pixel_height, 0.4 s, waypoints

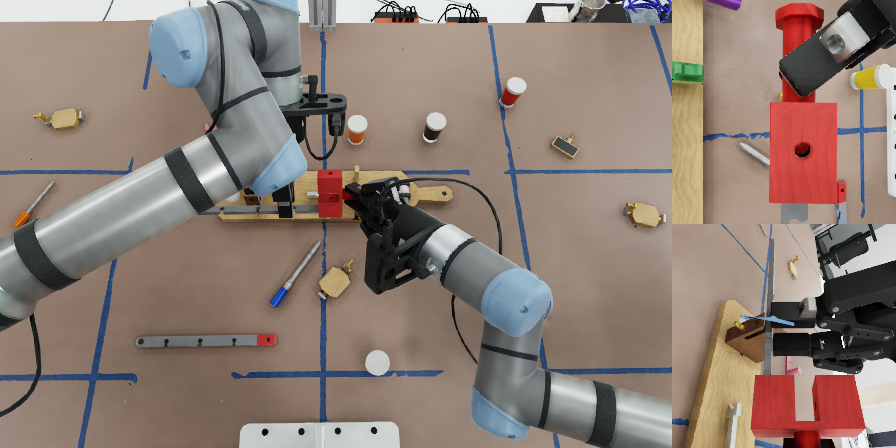R 39 642 292, -61 44 67, 0 -84 55, 18. L -70 660 285, 2 83 -55, 0 -55 -83, 38. Camera 813, 1 94 35, 100 -2 0

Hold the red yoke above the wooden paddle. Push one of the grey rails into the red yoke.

R354195171500500500482 L287204152500500500501
